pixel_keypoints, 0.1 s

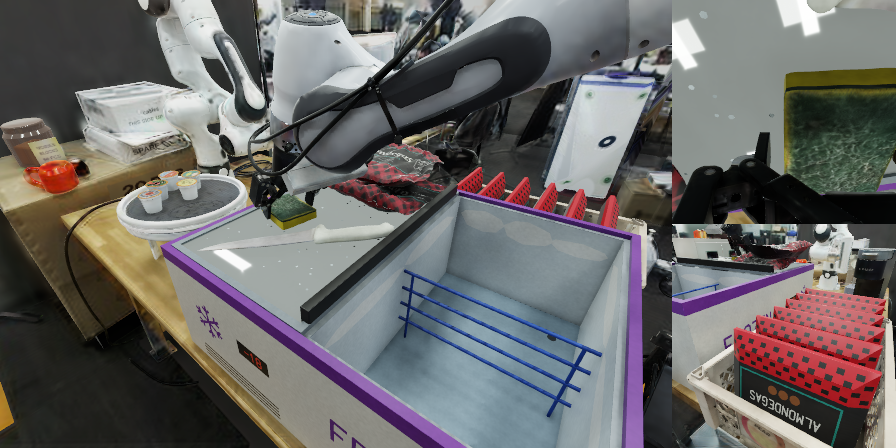R -95 -28 647, -20 65 73, -83 29 -48, 88. Camera 553, -1 -87 -50

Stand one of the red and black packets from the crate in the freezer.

R460403491476465492427486491
